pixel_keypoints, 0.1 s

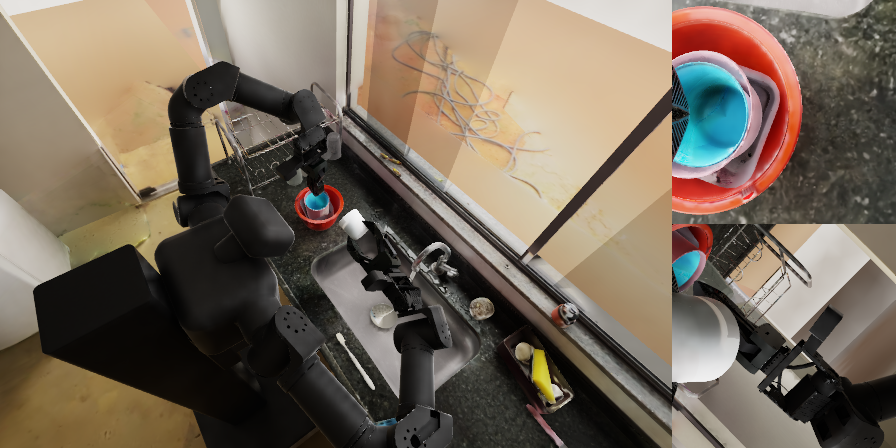R 59 11 967, -49 -73 47, 64 -67 -38, 56. L -70 -109 1184, 3 58 81, -70 -57 43, 0. Camera 1181, 0 -59 -81

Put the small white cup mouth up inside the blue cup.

R550555475525506463534496477 L478419500479452500482457500
